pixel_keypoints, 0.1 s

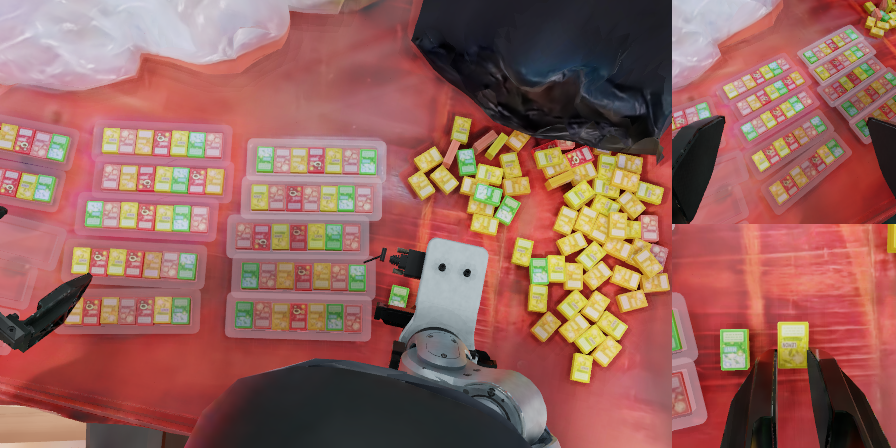R 92 82 772, 12 -23 97, 97 24 -6, 14. L -225 20 629, 52 -47 71, 79 58 -19, 82. Camera 799, 0 -22 -98

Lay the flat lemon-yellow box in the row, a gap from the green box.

R597716503586637502607644503 L103676500
